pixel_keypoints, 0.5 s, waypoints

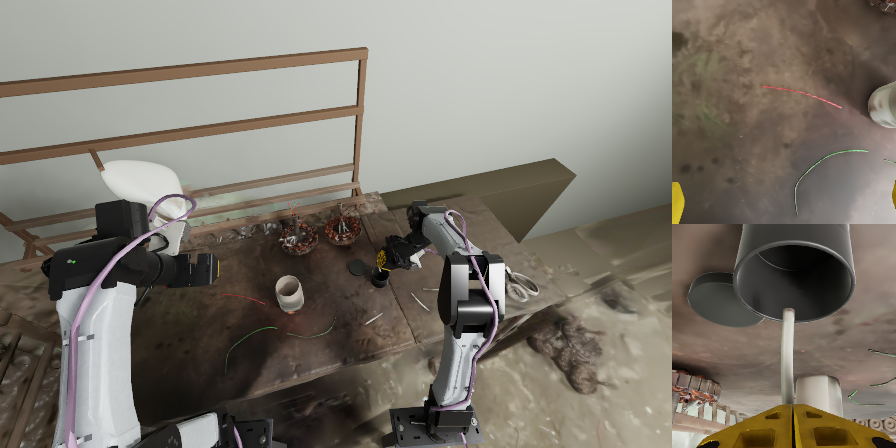R 138 122 837, -59 54 60, 12 80 -59, 1. L -322 101 586, -4 20 98, 100 -5 5, 94. Camera 817, 0 -65 -76

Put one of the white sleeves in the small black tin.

R573539529545563523545568530 L316567500
